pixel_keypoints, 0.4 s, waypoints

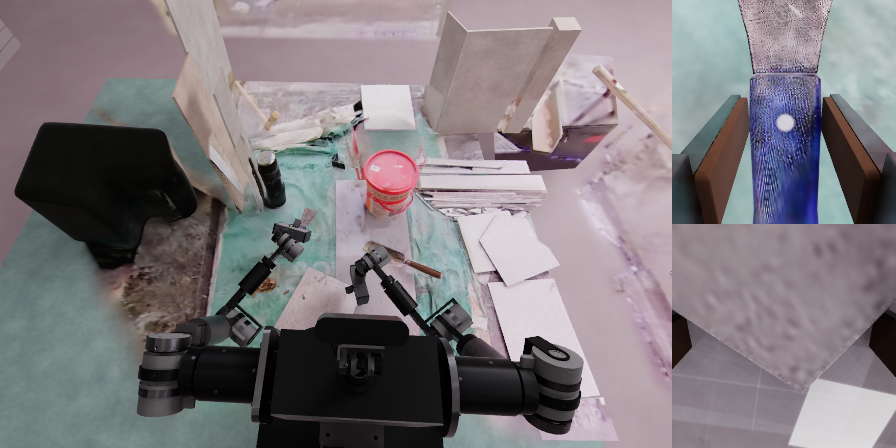R 94 303 1532, 1 51 86, -20 -84 50, 74. L -160 28 1614, 19 -5 98, 95 27 -17, 30. Camera 1496, -1 -51 -86

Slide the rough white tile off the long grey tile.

R510590499512621499507590499 L457512500467511502463508498
